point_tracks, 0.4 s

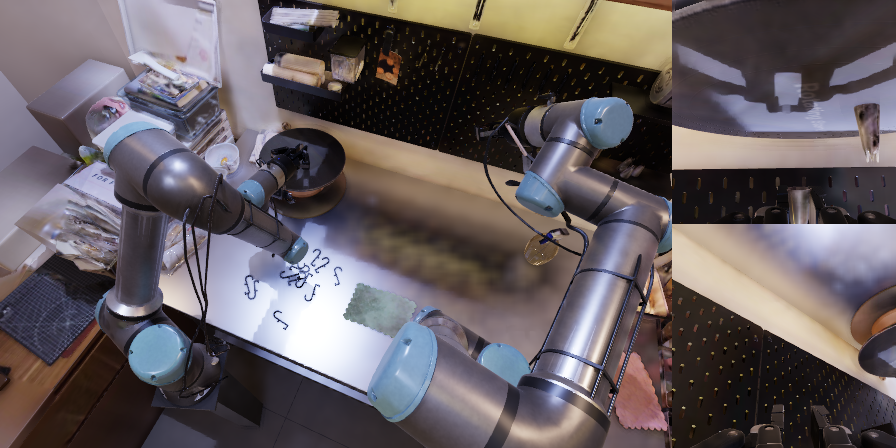R 340 -218 850, -23 -21 95, -95 25 -17, 23. L -109 -237 1173, 38 -57 73, -92 -33 22, 17. Camera 1038, 0 -56 -83
0: (520.8, 127.4, 0.736)
1: (492.2, 127.3, 0.853)
2: (475.8, 131.2, 0.846)
10: (283.2, 166.2, 1.085)
11: (296.4, 147.5, 1.177)
12: (306.8, 150.8, 1.169)

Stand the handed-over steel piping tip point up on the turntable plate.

0: (520.9, 127.3, 0.735)
1: (492.3, 127.2, 0.853)
2: (475.7, 131.2, 0.846)
10: (280.6, 167.1, 1.088)
11: (295.6, 148.9, 1.178)
12: (301.3, 150.6, 1.174)
